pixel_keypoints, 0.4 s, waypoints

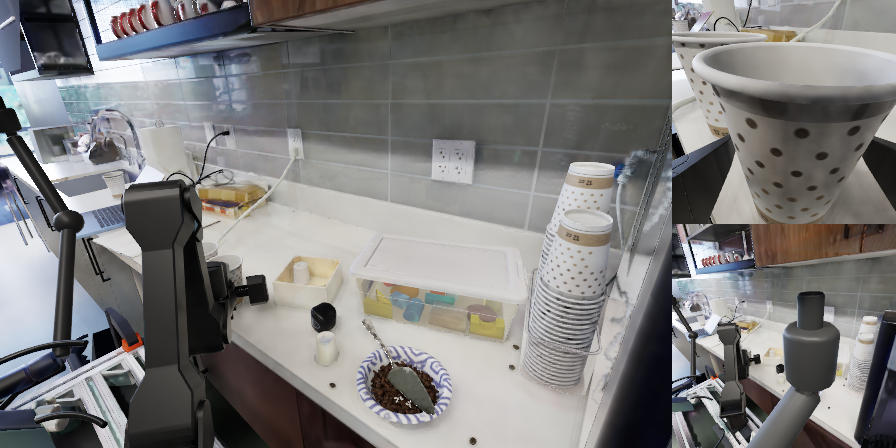R -253 143 808, -15 -20 97, 98 -15 12, 86. Camera 493, -6 -92 -40

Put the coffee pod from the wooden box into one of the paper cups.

R378625421367602435412591435
